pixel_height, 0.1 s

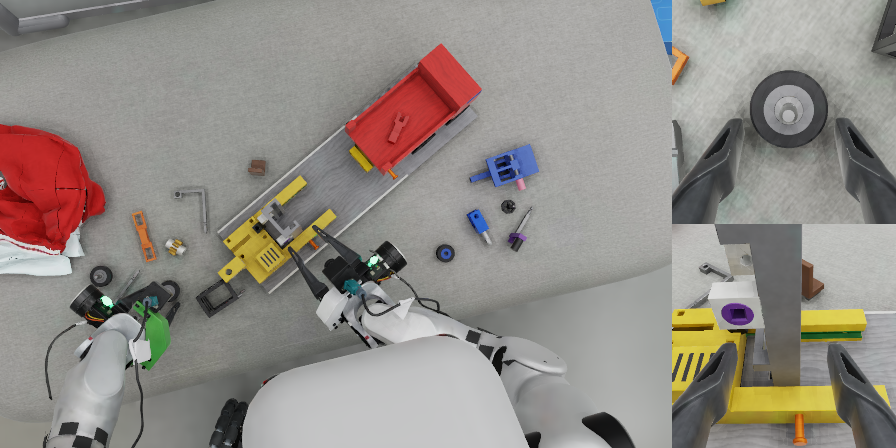R -29 941 60, -65 27 71, 74 3 67, 40. L -235 1014 -13, 30 82 49, 76 10 -64, 41. Camera 1023, 1 100 9, 100 -1 0

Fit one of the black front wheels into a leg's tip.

R308243082500500500501 L165297006500501500501
